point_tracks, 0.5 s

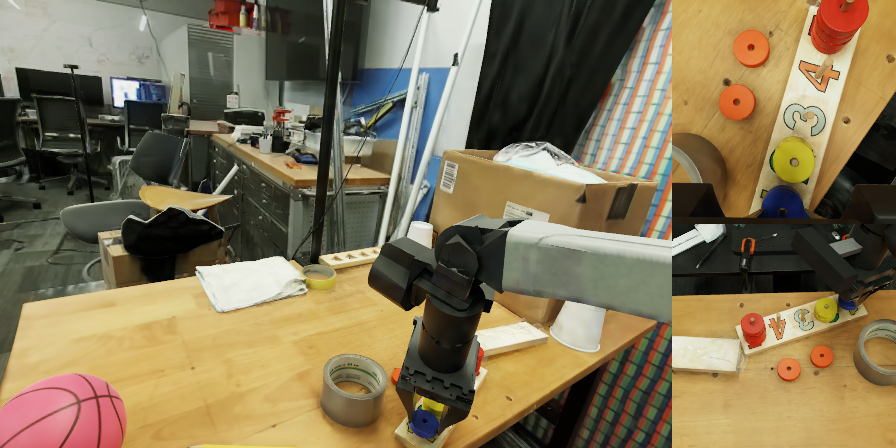R 112 248 461, 4 78 62, 91 22 -34, 30. Camera 409, 10 -94 -32
0: (437.7, 369.3, 0.387)
1: (405.4, 412.7, 0.470)
2: (445.2, 428.8, 0.453)

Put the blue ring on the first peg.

0: (440.6, 366.0, 0.384)
1: (409.9, 410.2, 0.466)
2: (441.5, 423.7, 0.453)
